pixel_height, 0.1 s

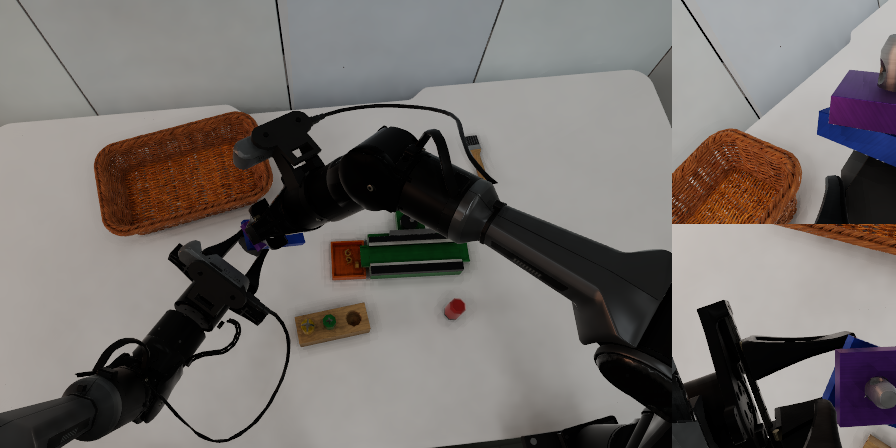R -75 573 244, -54 84 11, 68 36 64, 55. L -120 657 236, 44 32 84, 79 31 -53, 34. Camera 846, 0 92 38, 100 0 0

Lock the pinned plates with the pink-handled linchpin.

R286212281500502498501 L264246188498505495466
